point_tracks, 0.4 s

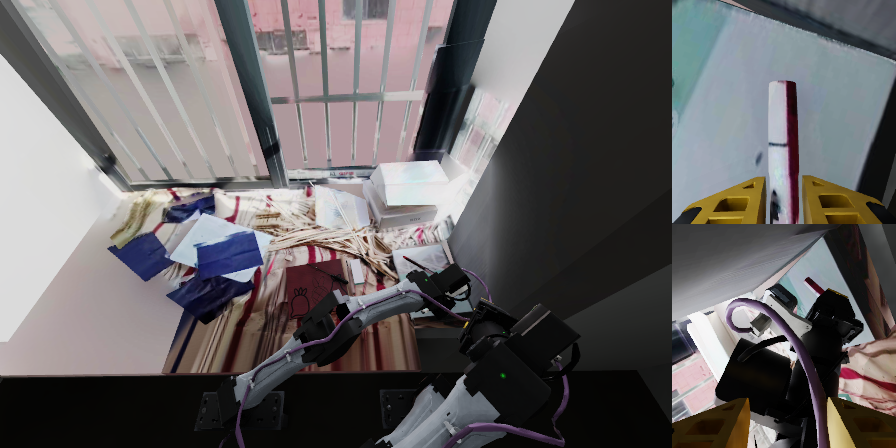R 295 195 553, 26 -7 96, -40 90 17, 35. L 317 234 807, 48 33 81, 48 68 -56, 14. Camera 821, -2 -63 -78
0: (495.9, 347.6, 0.437)
1: (484.0, 306.6, 0.548)
2: (470.9, 328.6, 0.557)
10: (433.0, 296.5, 0.709)
11: (444.2, 305.7, 0.797)
12: (436.4, 296.3, 0.816)

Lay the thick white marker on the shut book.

0: (497.3, 346.7, 0.433)
1: (483.4, 306.3, 0.546)
2: (470.3, 328.5, 0.554)
10: (432.5, 296.6, 0.710)
11: (446.6, 309.1, 0.791)
12: (433.2, 293.0, 0.824)
